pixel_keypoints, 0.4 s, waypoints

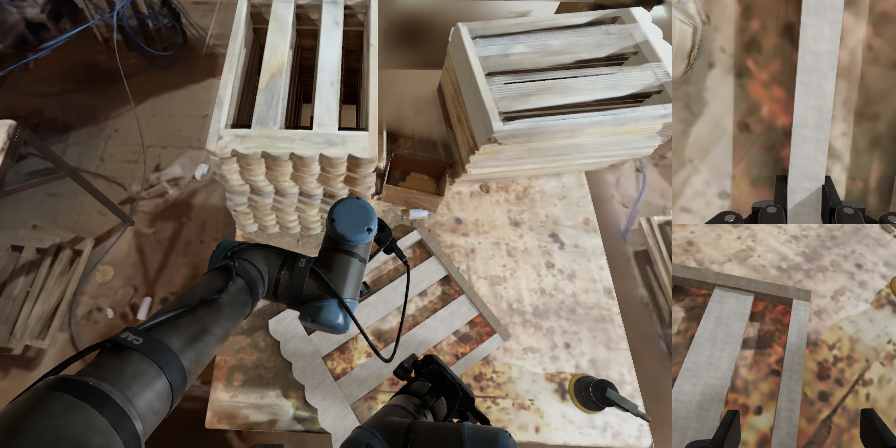R 204 285 694, 57 1 82, 64 62 -46, 80. L 21 122 843, 1 41 91, 60 73 -34, 24. Camera 835, -1 -41 -91

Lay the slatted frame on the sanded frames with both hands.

R557800541573716521608794535 L510556500512588505506577495
